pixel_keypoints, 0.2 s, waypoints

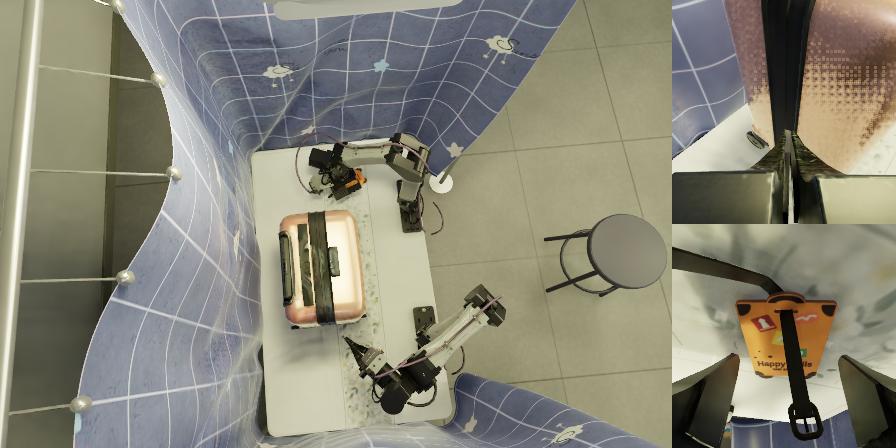R 47 -163 1593, 2 25 97, -45 -86 23, 85. L 34 316 1183, -73 -65 22, 68 -72 16, 0. Camera 1528, -1 -25 -97

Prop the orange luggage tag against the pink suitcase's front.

R513415503521453501505414503
